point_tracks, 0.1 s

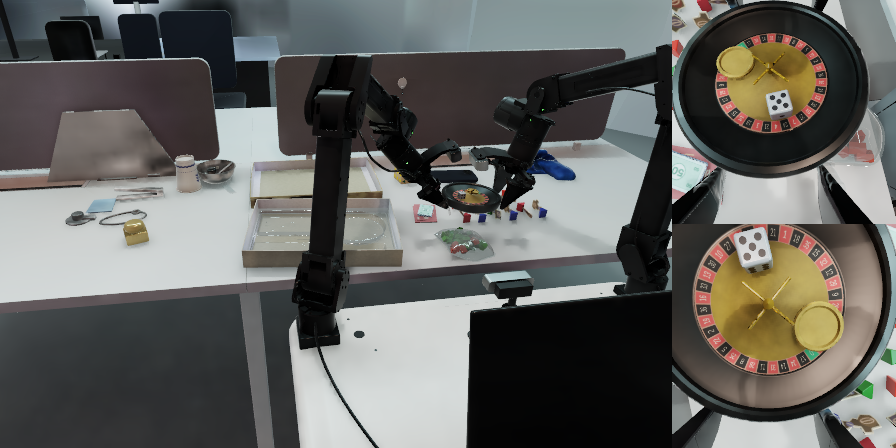R 367 -58 1063, -27 85 46, -2 -48 88, 62. L 231 -59 1059, 67 65 36, 2 47 -88, 61. Camera 559, 0 -88 -48
0: (524.5, 148.6, 1.008)
1: (506.2, 206.1, 1.027)
2: (494.4, 190.3, 1.099)
10: (406.6, 160.0, 1.016)
11: (443.7, 205.6, 1.023)
12: (436.0, 190.3, 1.095)

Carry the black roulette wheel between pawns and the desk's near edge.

0: (538.0, 149.5, 1.008)
1: (517.2, 206.2, 1.028)
2: (504.7, 190.4, 1.098)
10: (424.4, 159.8, 1.015)
11: (462.8, 204.1, 1.022)
12: (454.3, 188.8, 1.092)
